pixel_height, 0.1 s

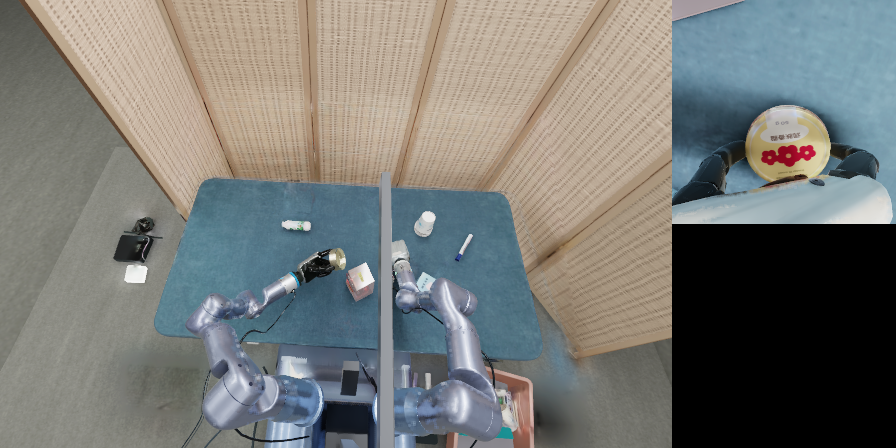R 239 1195 521, -1 100 1, -21 -1 98, 74, tips -1 85 131, -10 146 143, -21 78 98, -34 85 78, -49 82 68. L 13 1034 450, 86 -50 -5, 31 46 83, 73, tips -11 79 134, 0 142 143, 12 80 93, 28 85 80, 45 83 72. Camera 1208, 1 87 50, 100 -2 0

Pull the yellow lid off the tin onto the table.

R392262009500500500477t500499501i500500500 L335261174500500500479t500499501i500500500
